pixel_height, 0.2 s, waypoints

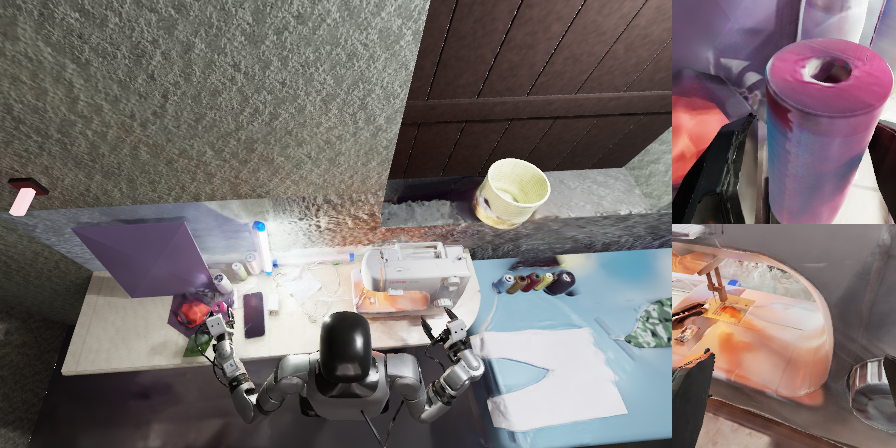R 320 1012 262, -38 26 89, 92 4 38, 80. L -394 1133 306, -36 26 90, 93 -2 38, 49. Camera 1217, 1 86 50, 100 -1 0

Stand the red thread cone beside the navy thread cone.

R435315205 L221310085500502501457
